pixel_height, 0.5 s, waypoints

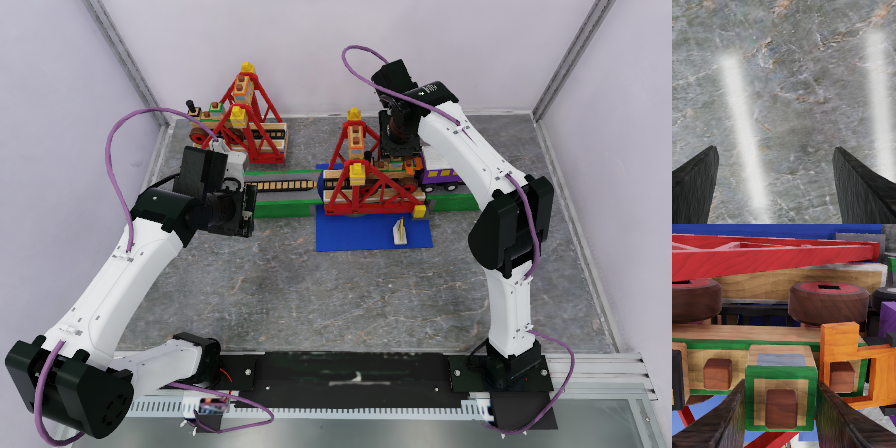R 116 675 557, 0 87 50, 100 -2 2, 31. L -226 669 381, 11 82 56, 98 0 -19, 54. Camera 850, -3 87 49, 100 3 0

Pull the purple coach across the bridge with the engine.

R394156173500499502486 L238223181501500500501
